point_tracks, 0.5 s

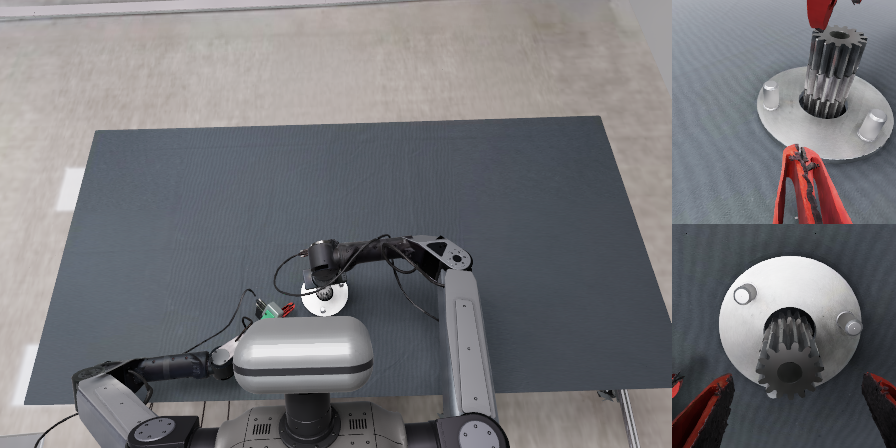R -31 163 1129, -1 34 94, 98 -19 8, 65. L -127 233 1158, 66 -48 58, 72 63 -29, 0. Camera 1205, -1 -40 -92
0: (323.9, 273.9, 1.016)
1: (309.1, 287.2, 1.125)
2: (339.8, 280.9, 1.132)
10: (257.1, 335.3, 1.088)
11: (292.7, 310.3, 1.155)
12: (287.8, 305.4, 1.161)

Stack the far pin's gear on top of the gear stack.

0: (331.5, 272.2, 1.005)
1: (315.6, 285.7, 1.114)
2: (347.1, 279.5, 1.121)
